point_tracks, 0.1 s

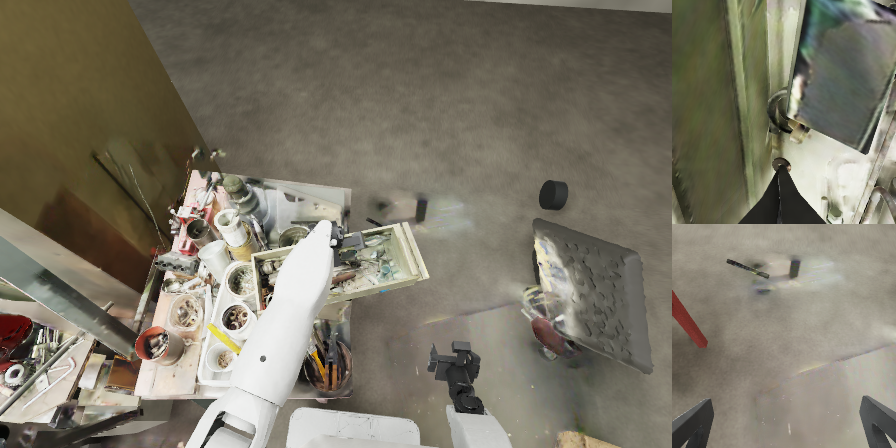R 336 371 985, 10 -39 91, 99 6 -8, 89. L -35 82 900, -6 26 96, 21 95 -25, 0. Base. Head 6 59. Camera 1059, -1 -51 -86
0: (458.7, 382.5, 0.875)
1: (430.3, 347.3, 0.990)
2: (468.0, 350.6, 0.981)
10: (324.1, 245.4, 0.784)
11: (323.9, 257.9, 0.898)
12: (322.4, 250.8, 0.902)
base: (0.000, 0.000, 0.000)
head: (0.098, 1.026)

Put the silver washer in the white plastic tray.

0: (458.7, 382.6, 0.876)
1: (430.3, 347.3, 0.990)
2: (468.0, 350.7, 0.981)
10: (324.0, 245.9, 0.789)
11: (323.8, 258.3, 0.902)
12: (322.3, 251.2, 0.907)
